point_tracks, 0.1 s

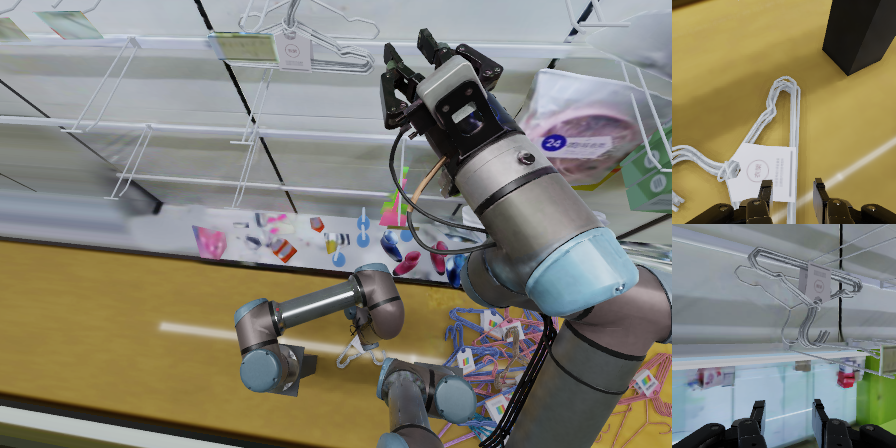R 85 -209 377, -38 -84 38, -92 38 -9, 41. L 125 561 1656, -22 71 67, -80 -52 30, 36. Camera 1883, -8 -38 -92
0: (460.6, 121.7, 0.332)
1: (430.3, 41.0, 0.380)
2: (384.1, 57.9, 0.375)
10: (366.4, 319.3, 1.576)
11: (355.6, 327.7, 1.664)
12: (364.3, 334.4, 1.647)

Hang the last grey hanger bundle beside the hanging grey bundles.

0: (460.6, 122.0, 0.332)
1: (430.1, 41.3, 0.380)
2: (384.4, 57.9, 0.375)
10: (365.9, 324.3, 1.594)
11: (354.3, 331.8, 1.682)
12: (362.3, 338.9, 1.665)
